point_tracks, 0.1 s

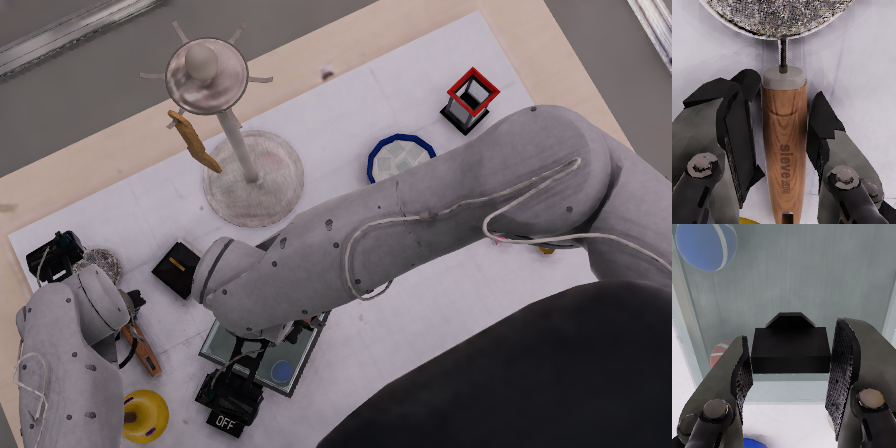R -92 131 1026, -3 29 96, -91 -41 9, 39. L -301 126 1118, -7 11 99, 84 -53 11, 21. Camera 1134, 0 -21 -98
0: (258.2, 308.8, 0.911)
1: (284.6, 335.9, 1.023)
2: (243.0, 316.5, 1.028)
10: (100.8, 315.0, 0.999)
11: (133.0, 306.3, 1.120)
12: (107.3, 322.5, 1.116)

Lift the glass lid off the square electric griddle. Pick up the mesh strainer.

0: (256.5, 306.7, 0.888)
1: (278.2, 332.1, 1.001)
2: (246.4, 317.4, 1.005)
10: (95.5, 312.6, 0.976)
11: (124.9, 306.7, 1.097)
12: (106.8, 318.0, 1.094)
